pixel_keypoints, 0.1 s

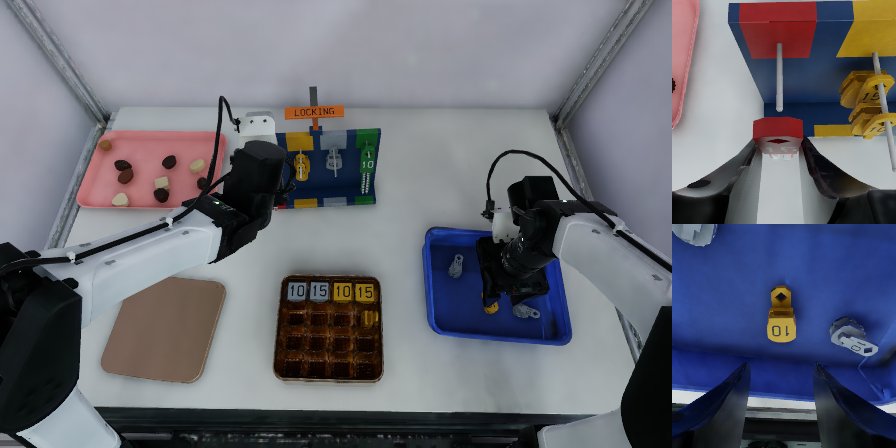R 294 129 702, 0 41 91, 100 -7 4, 41. L -130 -86 738, -6 -53 84, 100 -5 4, 26. Camera 737, 0 -49 -87

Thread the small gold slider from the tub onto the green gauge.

R694579500648609500679605500 L424479500437430498426431499
